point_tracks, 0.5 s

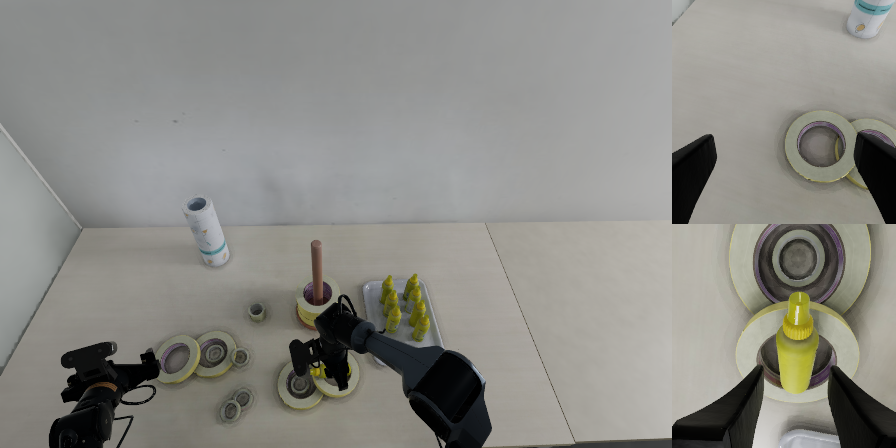R -12 340 873, -5 67 74, -28 -72 63, 47. L -445 290 752, -30 -9 95, 94 -22 27, 99. Camera 963, 2 -66 -75
0: (333.5, 343.3, 0.784)
1: (335.1, 377.9, 0.852)
2: (327.5, 351.3, 0.894)
10: (104.9, 393.9, 0.638)
11: (153.4, 353.7, 0.768)
12: (90.8, 372.5, 0.736)

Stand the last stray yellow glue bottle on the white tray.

0: (333.3, 352.0, 0.815)
1: (334.9, 383.9, 0.885)
2: (327.8, 357.8, 0.926)
10: (104.8, 393.9, 0.638)
11: (153.3, 353.7, 0.768)
12: (90.5, 372.5, 0.736)
